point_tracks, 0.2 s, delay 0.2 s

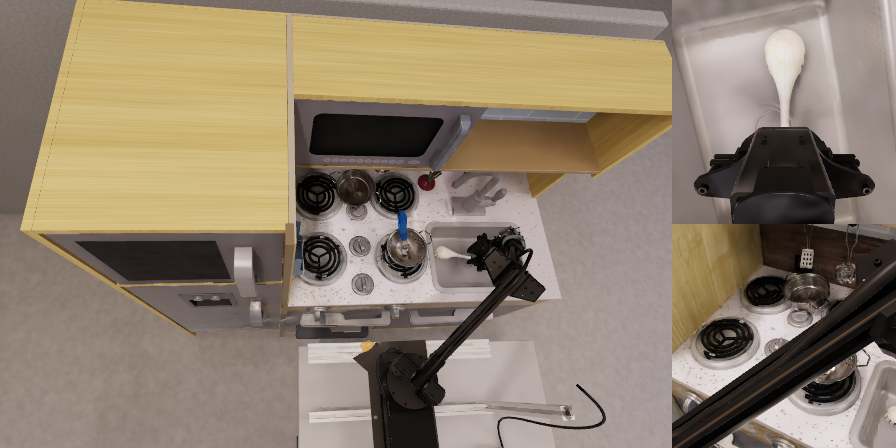R 365 87 1092, -32 33 89, 14 -91 39, 25. Camera 1005, 13 -37 -92
0: (503.2, 243.7, 0.985)
1: (472.3, 264.7, 1.083)
2: (472.5, 248.7, 1.101)

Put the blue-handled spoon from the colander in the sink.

0: (502.9, 244.6, 0.921)
1: (467.0, 266.1, 1.018)
2: (472.2, 244.9, 1.041)
